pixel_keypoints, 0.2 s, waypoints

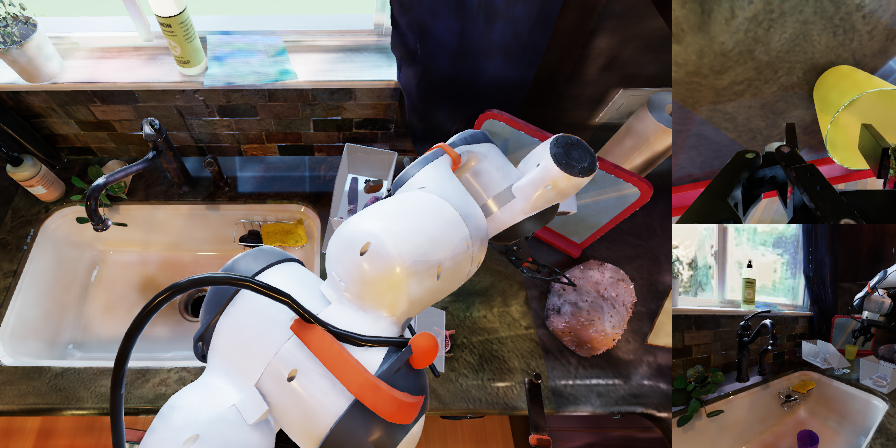R 335 3 846, 4 28 96, -70 -67 23, 50. Camera 850, -1 -47 -88

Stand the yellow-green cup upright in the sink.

R668479522659518520637490518
